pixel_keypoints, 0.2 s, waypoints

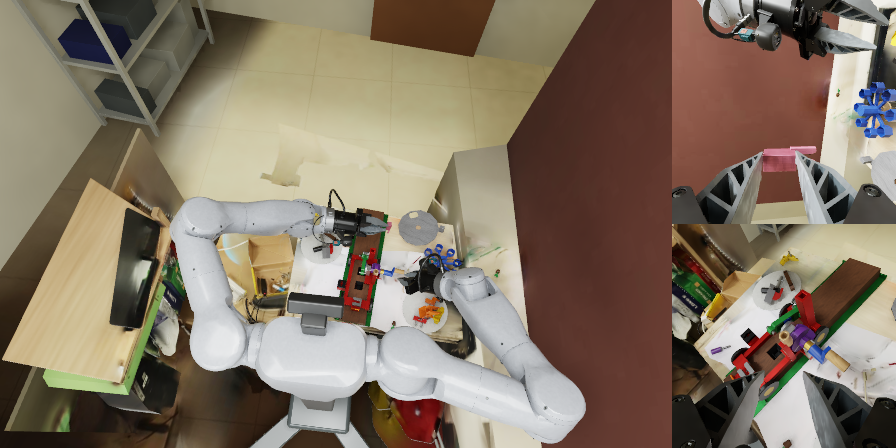R 209 165 1208, -55 -1 83, 79 -33 52, 30. L 144 5 1169, 99 10 9, -13 51 85, 25. Camera 1355, 2 -48 -88

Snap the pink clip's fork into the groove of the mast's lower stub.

R594585499558584497572571500 L508501502546512494547507512
